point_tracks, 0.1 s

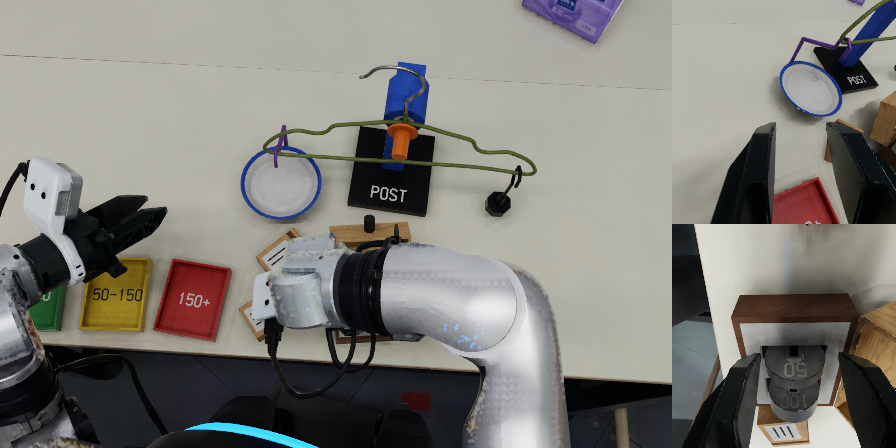R 21 93 684, 22 33 92, -5 -94 35, 45. L -196 -17 626, 63 -45 63, 77 36 -52, 29. Camera 712, 0 -35 -94
0: (330.5, 280.2, 0.574)
1: (356.3, 334.2, 0.673)
2: (352.8, 278.2, 0.695)
10: (38.5, 265.2, 0.551)
11: (162.2, 216.5, 0.614)
12: (133.4, 200.0, 0.639)

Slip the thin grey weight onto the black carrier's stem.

0: (332.0, 282.1, 0.575)
1: (357.1, 330.5, 0.676)
2: (354.4, 287.1, 0.694)
10: (38.4, 265.2, 0.551)
11: (162.4, 216.6, 0.613)
12: (133.0, 199.8, 0.639)
